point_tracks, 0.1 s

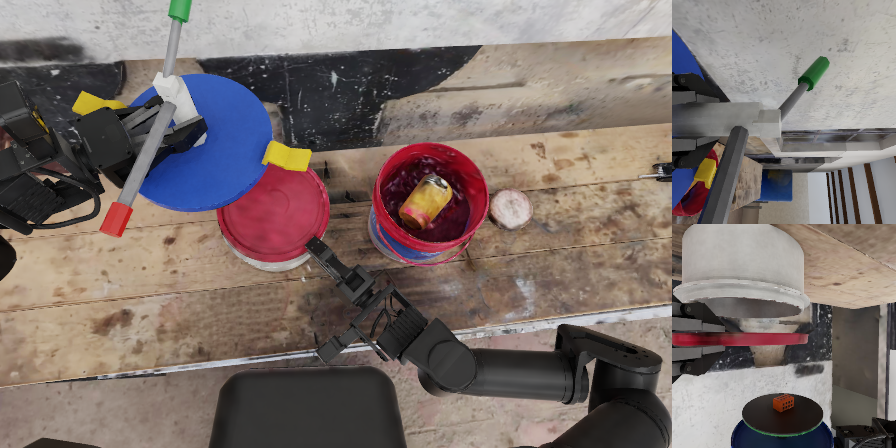R -37 44 756, -70 -69 20, 5 -32 -94, 14. L -188 -138 531, 86 -47 22, 51 82 -26, 30. Camera 865, 5 -33 -94
0: (362.7, 296.3, 0.732)
1: (315.6, 250.8, 0.772)
2: (315.8, 245.8, 0.740)
10: (96.0, 156.5, 0.505)
11: (196.9, 130.8, 0.525)
12: (180.4, 101.3, 0.538)

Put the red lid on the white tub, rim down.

0: (360.0, 296.9, 0.737)
1: (313.4, 250.7, 0.770)
2: (313.5, 247.7, 0.751)
10: (96.2, 156.7, 0.505)
11: (192.0, 122.0, 0.529)
12: (185.4, 110.2, 0.534)
